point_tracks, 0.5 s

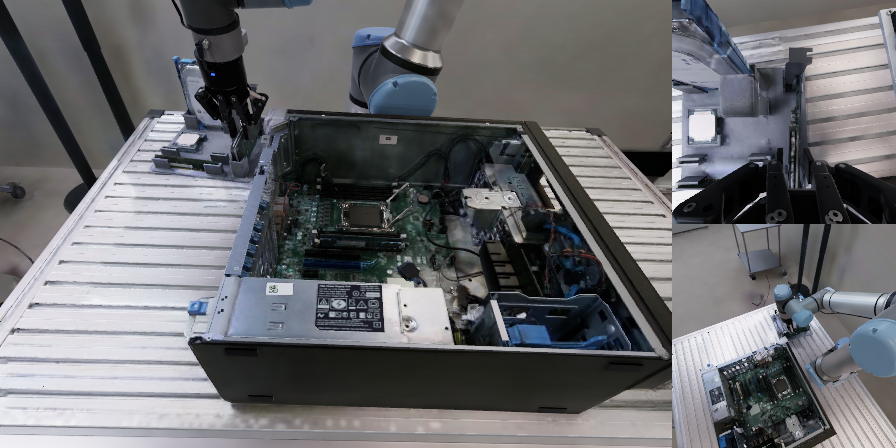R -196 -188 708, -1 58 81, 99 14 -9, 27. Camera 468, 4 -69 -72
0: (226.0, 77.5, 0.610)
1: (229.2, 130.5, 0.710)
2: (251.4, 133.3, 0.706)

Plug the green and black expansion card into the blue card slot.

0: (227.5, 82.0, 0.618)
1: (230.6, 133.9, 0.717)
2: (252.3, 136.6, 0.713)
